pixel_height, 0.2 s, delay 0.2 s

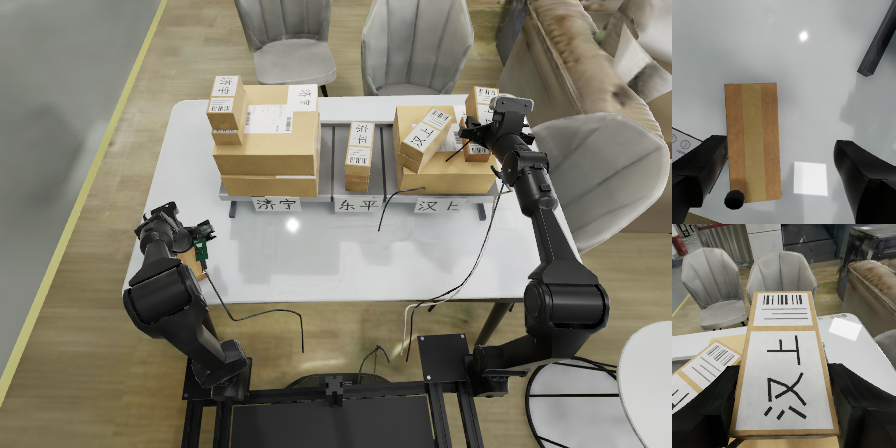R 340 622 621, 0 41 91, 100 9 -4, 60. L -387 872 440, -6 94 33, 91 -9 41, 83. Camera 954, -1 87 50, 100 1 0

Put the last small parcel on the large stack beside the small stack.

R488121325504500490489 L182243081502502510501
